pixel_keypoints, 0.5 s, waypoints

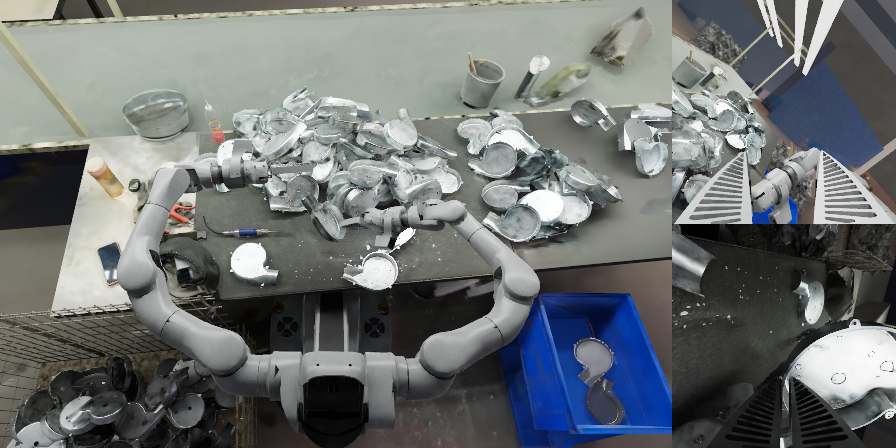R 28 5 1383, -79 8 61, -60 -30 -74, 9. L -87 -167 1156, 99 -10 14, 16 20 -97, 79. Camera 1402, 2 -47 -88

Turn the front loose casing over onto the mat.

R531498496496493454496488457 L425433508467431505464426512
